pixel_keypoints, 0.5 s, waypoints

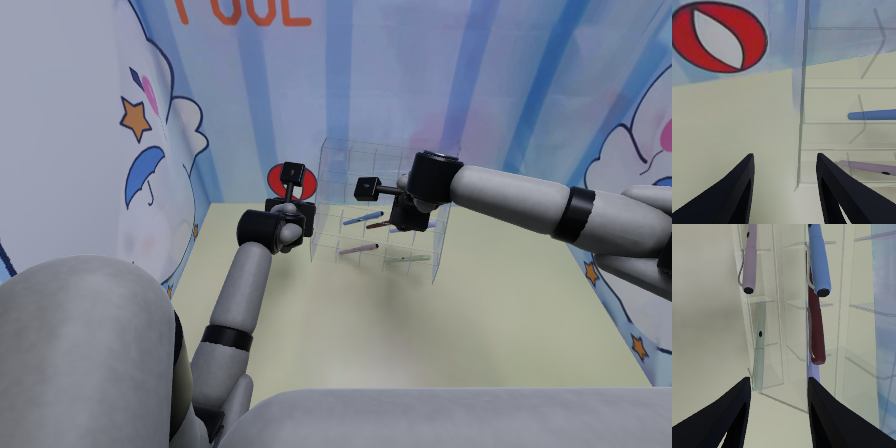R 142 -8 688, -1 39 92, 27 -89 37, 35. L -80 -26 750, 17 -15 97, 98 16 -14, 39. Base. Camera 701, 0 -70 -72

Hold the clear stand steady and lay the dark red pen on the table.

R582454504566514502571475505 L449492504481485502452479504 B504501500
